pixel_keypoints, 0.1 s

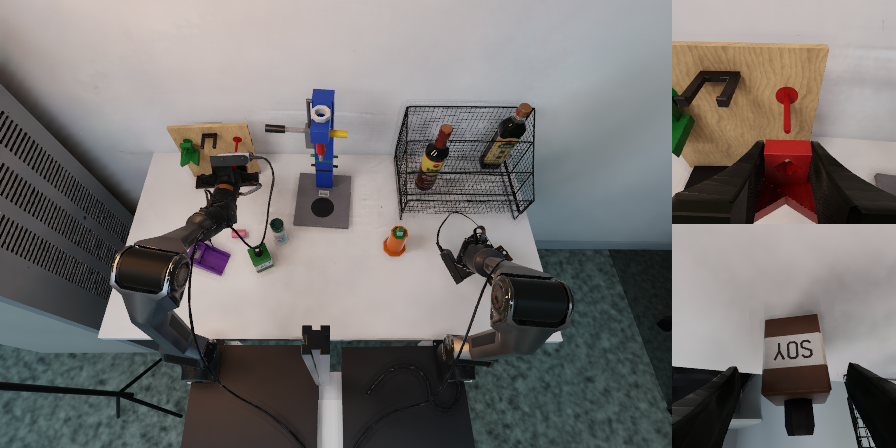R 417 102 967, 55 14 82, -39 -83 40, 80. L -270 -163 959, -6 -65 75, 100 -4 5, 30. Camera 965, 2 -46 -89

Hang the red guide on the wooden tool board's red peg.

R644552500666583498643531502 L392445504407406504393406505
